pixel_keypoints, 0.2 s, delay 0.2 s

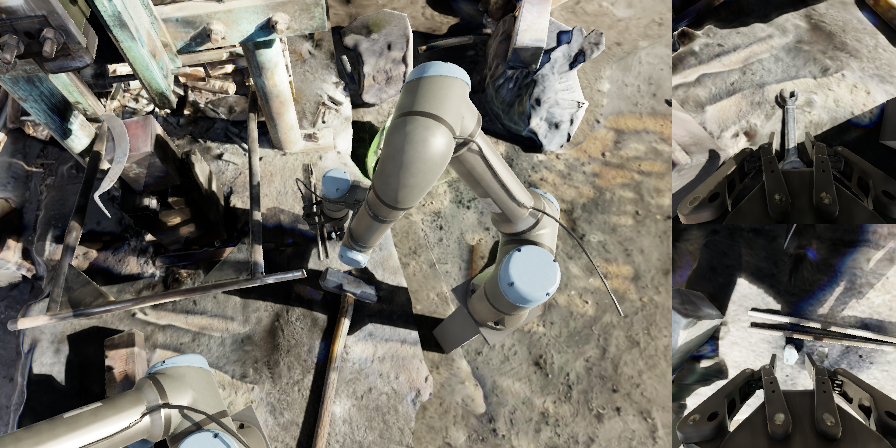R 2 24 1360, 1 43 90, -32 -85 41, 46. L -421 495 1148, 30 -2 95, 84 49 -26, 48. Camera 1520, 0 -42 -91

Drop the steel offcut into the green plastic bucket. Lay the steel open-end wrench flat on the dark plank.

R500489513502520518499509506 L320798522361774519344755517
